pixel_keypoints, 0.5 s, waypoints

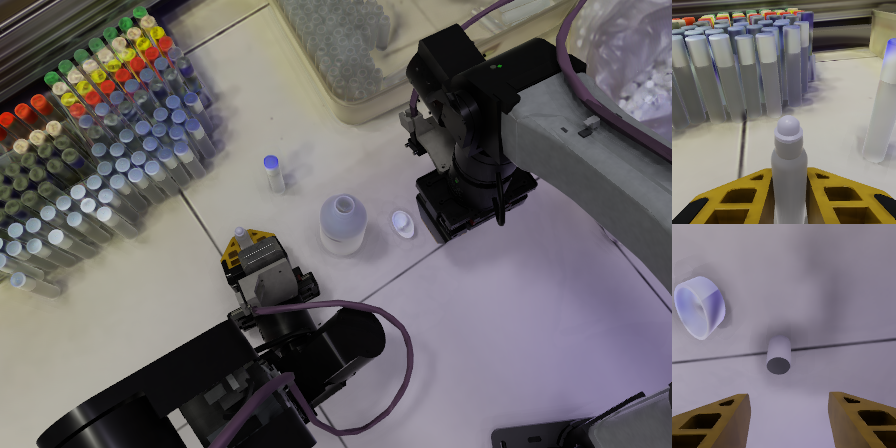R 142 -9 664, 5 37 93, 88 -46 13, 40. L -104 22 686, -46 -82 35, 89 -44 13, 14. Camera 701, 0 -26 -97

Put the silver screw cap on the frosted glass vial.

R642421513601510512648469512 L455665500419522499403534501
